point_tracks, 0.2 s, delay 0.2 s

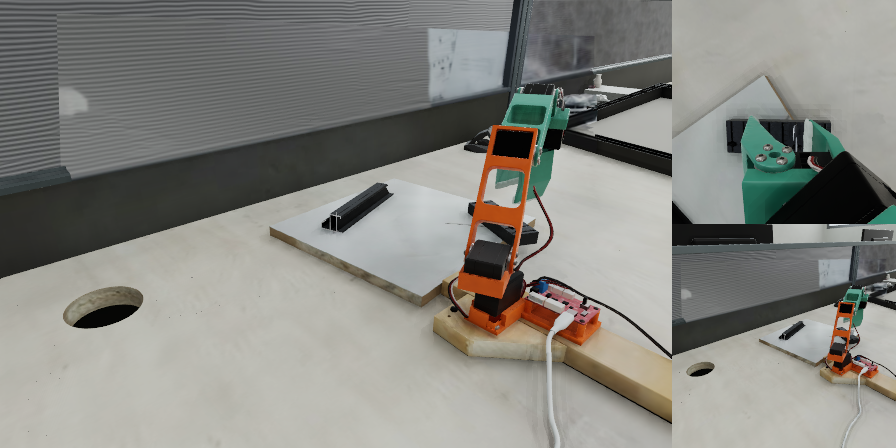R 242 -46 622, 15 78 61, 22 57 -79, 33. Camera 298, -1 -91 -42
0: (528.4, 104.1, 0.550)
1: (509.2, 179.1, 0.643)
2: (530.6, 199.7, 0.601)

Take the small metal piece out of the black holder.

0: (521.4, 122.3, 0.571)
1: (503.4, 200.2, 0.653)
2: (520.2, 214.7, 0.618)
